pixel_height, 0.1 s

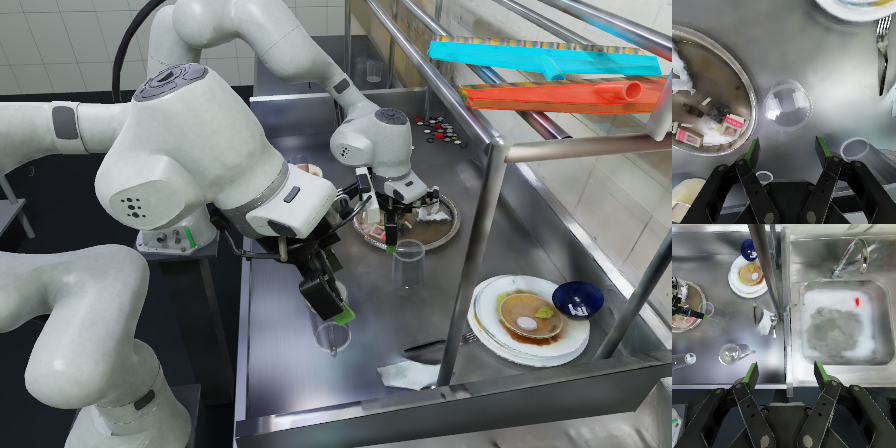R 13 443 423, 48 87 8, 15 0 -99, 88. L 150 727 883, 10 99 3, -13 4 -99, 88. Camera 850, 0 61 79, 100 -1 0

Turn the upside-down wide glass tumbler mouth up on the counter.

L396247100499500500500
